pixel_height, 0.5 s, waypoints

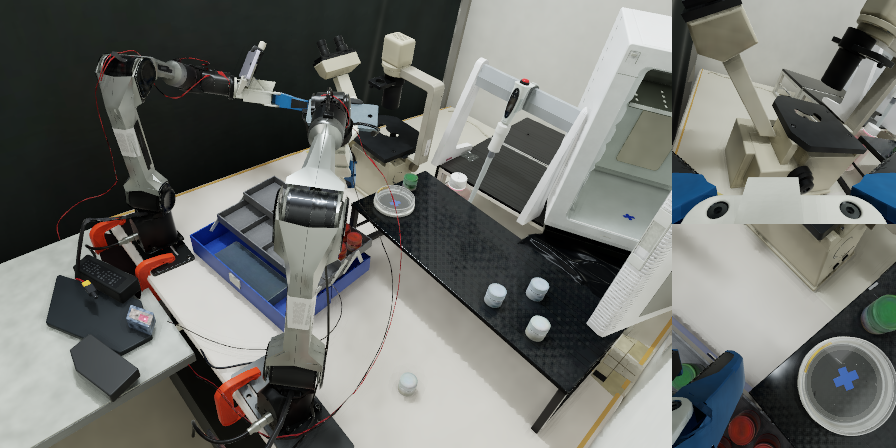R 49 662 879, 9 86 50, 99 -4 -10, 40. L -41 631 1173, 97 16 18, 23 -42 -88, 59. Camera 849, 4 67 74, 100 -7 0

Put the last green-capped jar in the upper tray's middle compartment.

R374165227512510499511 L305103218500500500501
